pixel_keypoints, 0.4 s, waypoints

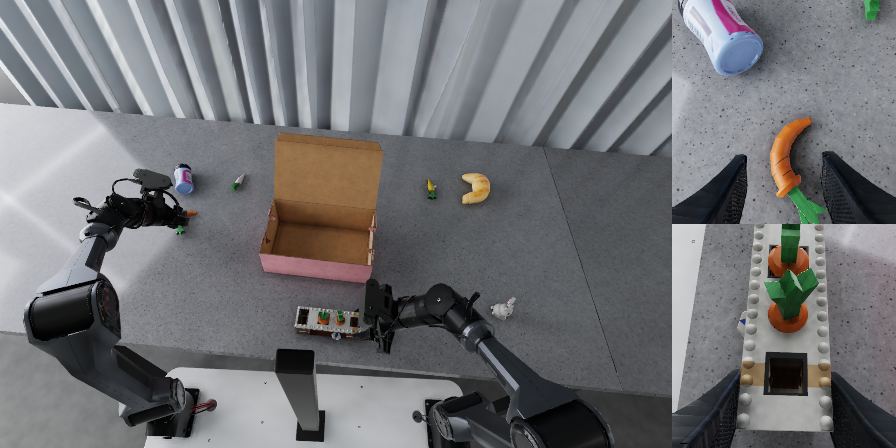R 52 219 805, -66 35 66, 10 -83 55, 46. L -412 -31 933, 7 -6 100, 95 29 -5, 43. Camera 834, 3 -56 -83

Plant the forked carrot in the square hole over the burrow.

R565630490521650505522637474 L311484500352488500326475500
